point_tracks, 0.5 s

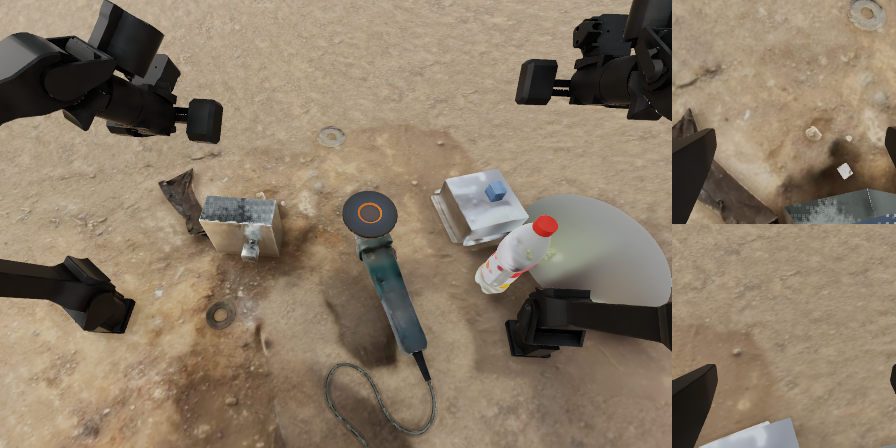R 370 -227 576, 3 -31 95, 100 5 -2, 86. L -249 -163 600, 22 -2 97, 97 13 -22, 86. Camera 659, 0 -52 -85
0: (608.6, 83.3, 0.462)
1: (525.0, 87.2, 0.577)
2: (589.0, 89.8, 0.575)
10: (139.2, 109.6, 0.483)
11: (220.2, 132.7, 0.588)
12: (167.0, 128.2, 0.611)

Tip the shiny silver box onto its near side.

0: (608.6, 83.5, 0.462)
1: (525.1, 87.3, 0.577)
2: (589.1, 89.9, 0.575)
10: (71.9, 66.2, 0.482)
11: (159.3, 79.4, 0.592)
12: (102.4, 78.3, 0.602)
